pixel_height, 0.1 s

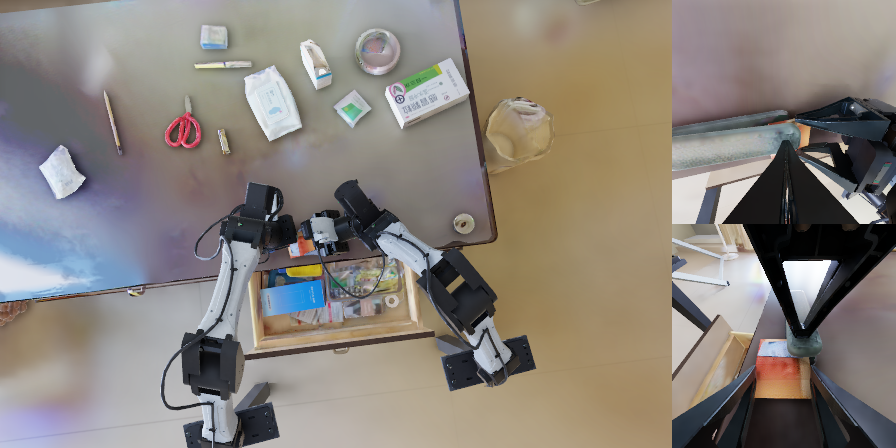R -68 1212 121, -83 50 -24, -26 3 97, 57. L -113 1180 130, 32 95 6, 91 -32 24, 0. Camera 1233, 0 99 13, 100 0 0

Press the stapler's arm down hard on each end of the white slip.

R308239022500501501496 L286233092501500500500
